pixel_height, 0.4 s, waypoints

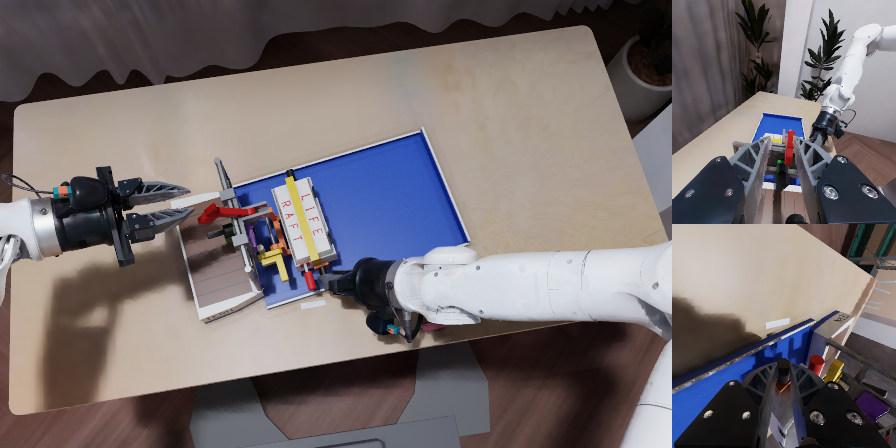R -14 944 221, -68 70 20, -73 -64 -23, 14. L -215 737 273, 90 31 30, 36 -13 -93, 25. Camera 999, 0 95 32, 100 0 0

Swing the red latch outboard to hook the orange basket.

R328276055500500500486 L182224227515506498499
